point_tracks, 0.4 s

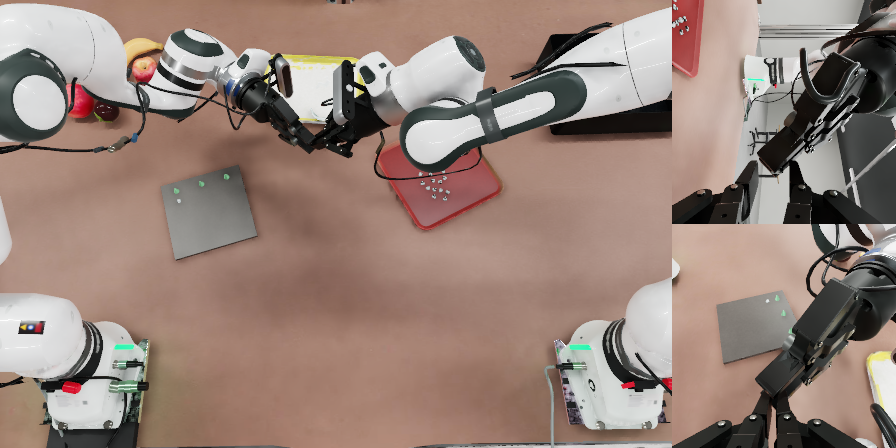R -35 -167 959, -70 26 67, -1 -93 36, 8. L -56 -167 963, 72 65 -25, -1 -36 -93, 29. Camera 1045, -1 -35 -94
0: (362.0, 117.7, 0.880)
1: (318.7, 148.1, 0.954)
2: (318.6, 136.0, 0.965)
10: (268.3, 108.0, 0.993)
11: (307.8, 135.9, 0.939)
12: (309.3, 148.5, 0.986)

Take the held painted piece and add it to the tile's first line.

0: (362.4, 118.1, 0.879)
1: (319.2, 146.8, 0.956)
2: (319.2, 138.1, 0.963)
10: (267.3, 107.9, 0.990)
11: (306.6, 136.1, 0.936)
12: (308.2, 148.7, 0.983)
